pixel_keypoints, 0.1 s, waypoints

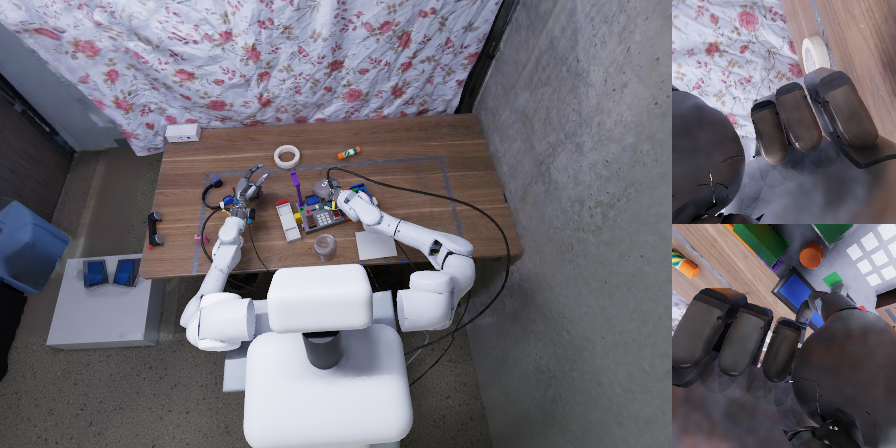R -60 -89 1448, -5 31 95, 33 90 -28, 0, tips -37 -151 228, -39 -159 232, -20 -140 138, -1 -142 133, 16 -149 128. L -266 -193 1402, 90 -42 12, -31 -42 85, 94, tips -98 111 211, -104 224 214, -43 152 124, -25 150 119, -8 162 111. Camera 1305, -1 -47 -88

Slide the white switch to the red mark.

R485455513484469512486475512t500500500
